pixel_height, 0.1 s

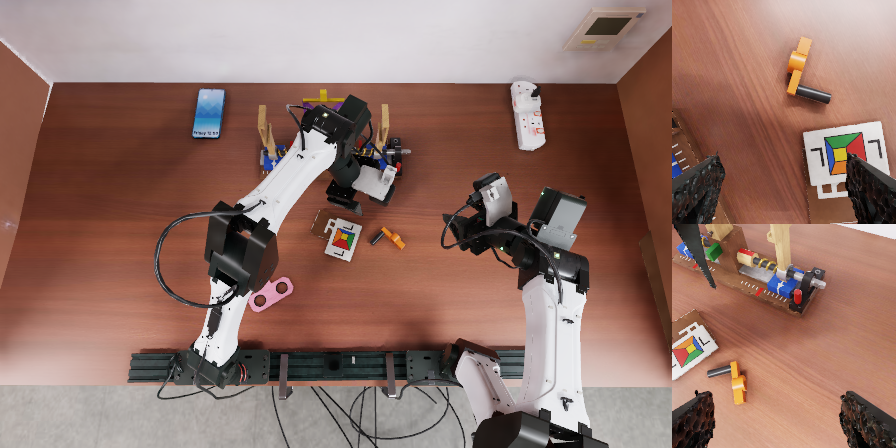R 246 692 256, -44 64 63, 85 8 51, 62. L 64 765 313, 43 88 -20, -47 3 -88, 64. Camera 903, 0 95 31, 100 0 0

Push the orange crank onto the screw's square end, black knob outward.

R461211211500500500500 L378208115503517507501
